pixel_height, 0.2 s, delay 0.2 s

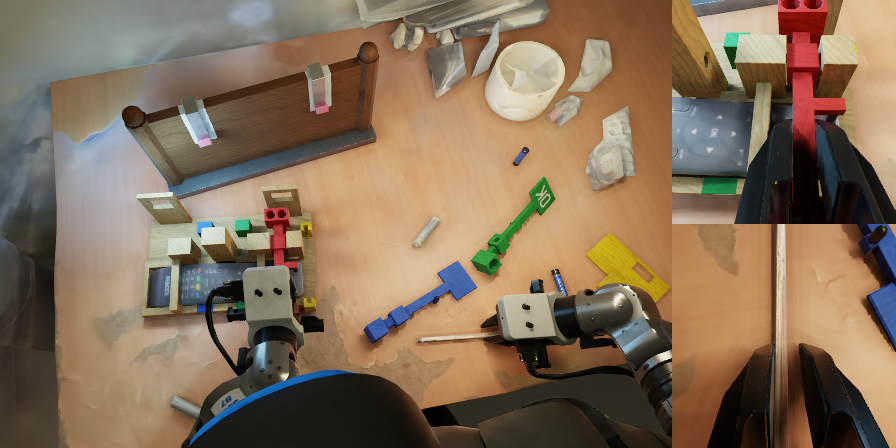R 206 681 96, -64 76 -5, -8 -1 100, 13. L -74 639 157, -5 57 82, 100 -1 7, 12. Camera 687, 0 94 34, 100 0 0

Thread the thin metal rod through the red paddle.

R491334002499501498487 L279280048500500500488
